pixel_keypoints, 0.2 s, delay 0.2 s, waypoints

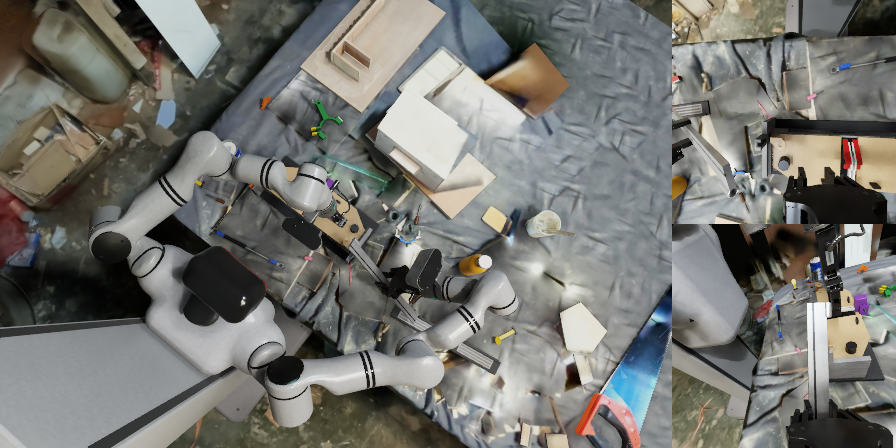R 122 143 1144, -64 0 77, 51 -74 43, 27. L -5 -14 1164, 14 19 97, -79 -56 23, 32. Camera 1321, 0 -17 -98

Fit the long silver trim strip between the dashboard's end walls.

R577593482533585475537576467 L481473492486484493502505485
